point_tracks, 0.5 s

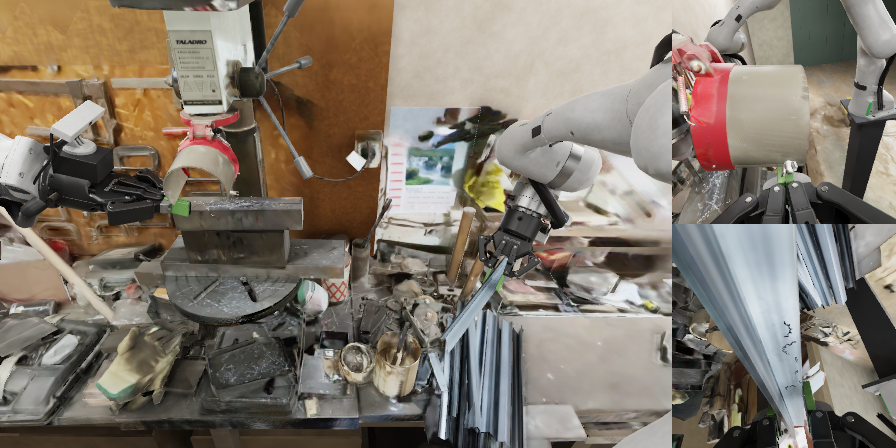R 344 128 847, -39 91 11, 75 38 -55, 24. L -233 -26 584, 96 22 16, 0 57 -82, 1. Camera 893, 1 -82 -57
0: (516.9, 232.3, 0.834)
1: (483.3, 277.6, 0.859)
2: (502.7, 286.9, 0.835)
10: (97.6, 187.7, 0.564)
11: (179.5, 210.2, 0.575)
12: (183.9, 203.0, 0.592)

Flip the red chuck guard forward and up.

0: (513.1, 272.1, 0.916)
1: (490.5, 316.9, 0.930)
2: (499.1, 320.7, 0.920)
10: (54.8, 160.4, 0.478)
11: (152.2, 187.1, 0.489)
12: (158.1, 179.5, 0.506)
